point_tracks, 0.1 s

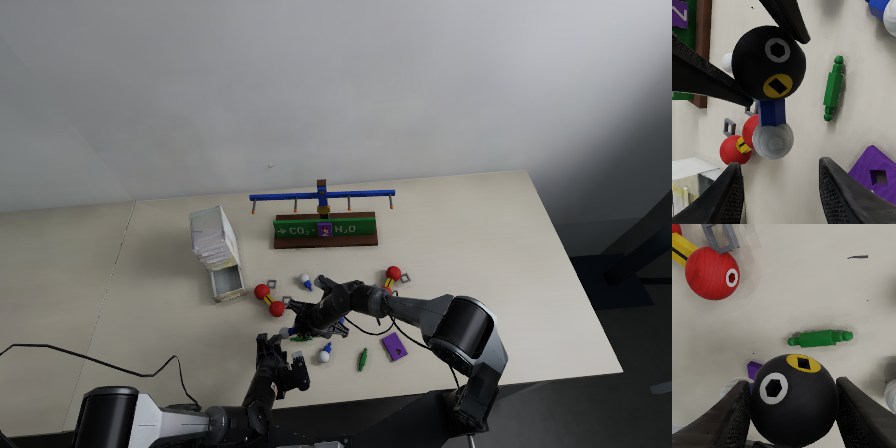R -76 262 905, -48 51 71, 84 50 21, 49. L -137 298 864, 9 -31 95, 21 94 29, 43. Camera 983, -3 -56 -83
0: (328.0, 311.6, 0.819)
1: (294.4, 321.4, 0.898)
2: (317.6, 333.3, 0.912)
10: (266.0, 383.5, 0.750)
11: (282.7, 358.1, 0.873)
12: (276.1, 336.2, 0.855)

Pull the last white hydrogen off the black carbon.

0: (326.2, 312.7, 0.818)
1: (299.9, 327.1, 0.899)
2: (308.4, 331.4, 0.904)
10: (264.3, 383.3, 0.750)
11: (281.5, 357.0, 0.872)
12: (274.7, 335.2, 0.853)
